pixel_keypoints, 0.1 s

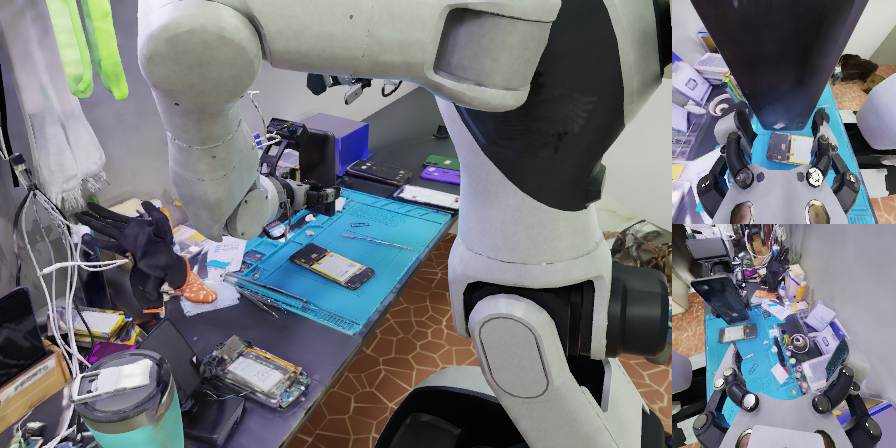R -25 -271 1046, -73 61 -31, -64 -43 64, 120. L -38 -68 924, 48 -19 86, 87 24 -43, 81. Camera 549, 0 -87 -49

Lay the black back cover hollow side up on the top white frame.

R522295473512355463461330457 L443458500499453504460438496
